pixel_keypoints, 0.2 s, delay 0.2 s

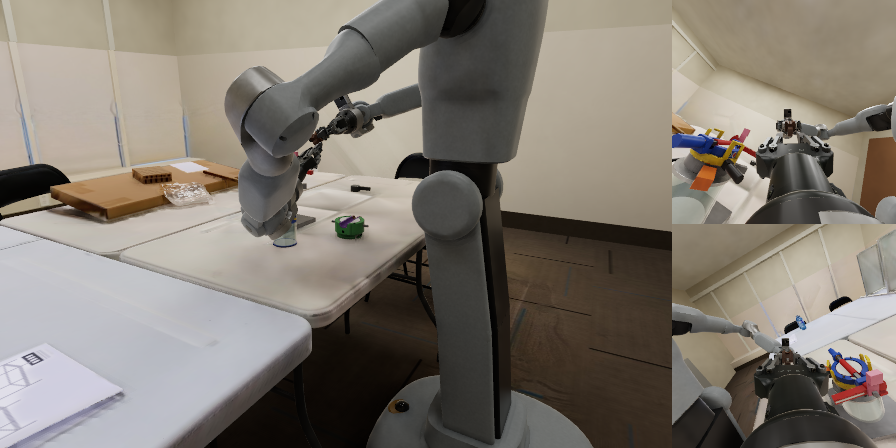R -55 -231 1153, -46 40 -80, -77 27 58, 25. L -55 -204 1143, 32 -61 72, 77 -27 -58, 32. Camera 371, 0 -96 -29

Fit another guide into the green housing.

R500356500483369507476373494 L463419502483382510477386494
